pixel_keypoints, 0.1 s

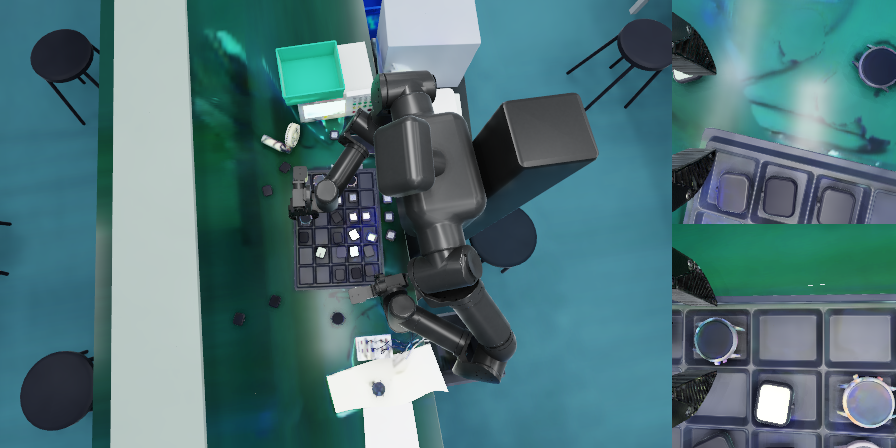R -120 -30 1482, -1 25 97, 100 -4 2, 58. L 164 245 1394, -1 25 97, -26 -94 24, 66. Camera 1483, 1 -24 -97

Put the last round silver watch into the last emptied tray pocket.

R467477509458491508481490508 L549597500542582501548621499
